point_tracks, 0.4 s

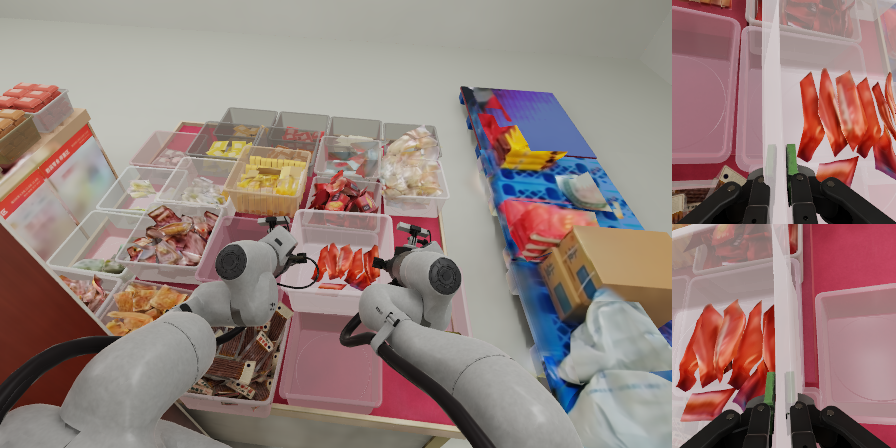R 144 118 1003, -19 6 98, 96 24 17, 12. L -122 103 1017, 24 8 97, 97 -11 -23, 13. Camera 1191, 3 -68 -73
0: (402.5, 268.6, 0.885)
1: (381.6, 264.5, 1.000)
2: (392.1, 267.0, 1.005)
10: (276.9, 260.4, 0.901)
11: (299.0, 259.3, 1.013)
12: (288.4, 260.3, 1.021)

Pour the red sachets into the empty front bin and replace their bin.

0: (402.6, 269.0, 0.886)
1: (383.6, 265.4, 1.001)
2: (390.1, 267.0, 1.005)
10: (277.0, 259.3, 0.901)
11: (297.1, 258.6, 1.015)
12: (290.4, 259.2, 1.019)
